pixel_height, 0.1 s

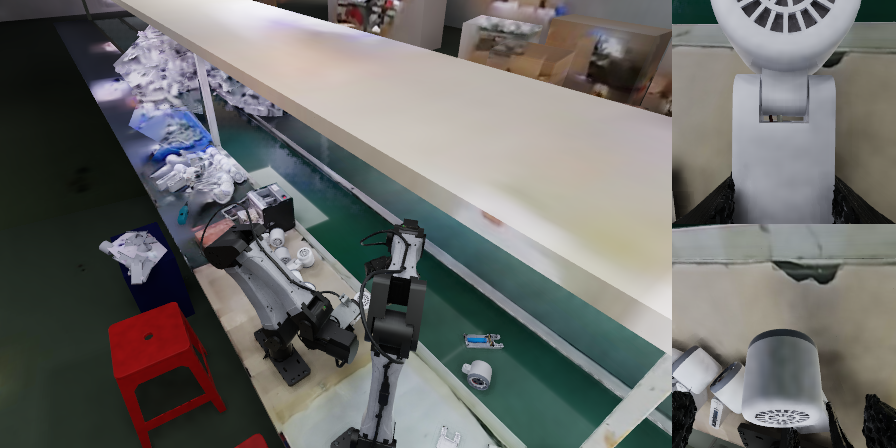R 113 786 709, -31 92 23, 43 35 -83, 82. L 22 866 657, 39 62 68, 72 24 -65, 41. Camera 931, 0 61 79, 100 0 0

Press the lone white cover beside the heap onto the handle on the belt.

R385295185499492496499 L344323067499496499459
